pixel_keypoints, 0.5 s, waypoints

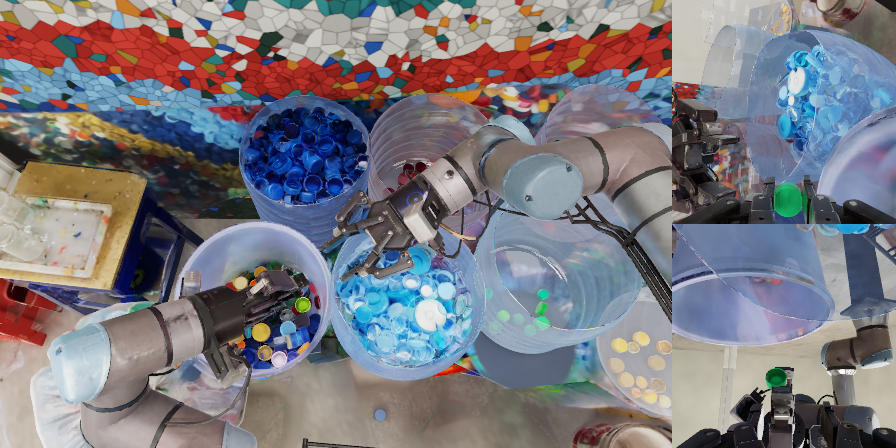R 3 57 656, -81 58 10, 52 79 -32, 50. L -62 97 675, 72 -19 67, -45 60 66, 24. Camera 1005, 0 -38 -92

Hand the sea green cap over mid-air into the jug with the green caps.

R558493506480532507505592505 L390634490459597471464587492
